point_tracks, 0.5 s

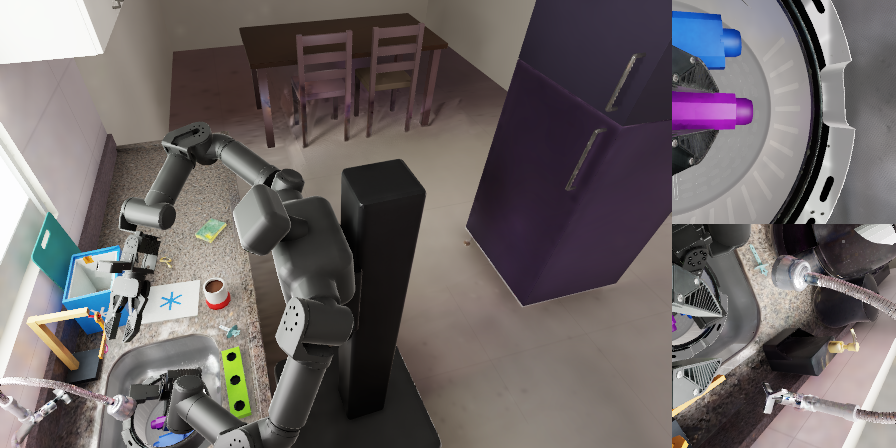R -575 297 1058, -16 97 -16, -97 -13 18, 40. L -520 606 1238, -40 73 55, -24 -67 70, 33. Camera 1164, 0 -73 -69
0: (128.7, 291.2, 1.077)
1: (127.4, 338.9, 1.053)
2: (107.6, 334.7, 1.064)
10: (174.1, 402.0, 1.172)
11: (167.5, 412.3, 1.257)
12: (166.6, 429.7, 1.220)

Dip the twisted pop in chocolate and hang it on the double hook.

0: (141.3, 273.1, 1.123)
1: (153.1, 315.3, 1.094)
2: (130.3, 318.3, 1.089)
10: (174.1, 402.0, 1.172)
11: (167.3, 417.5, 1.245)
12: (166.9, 424.1, 1.231)
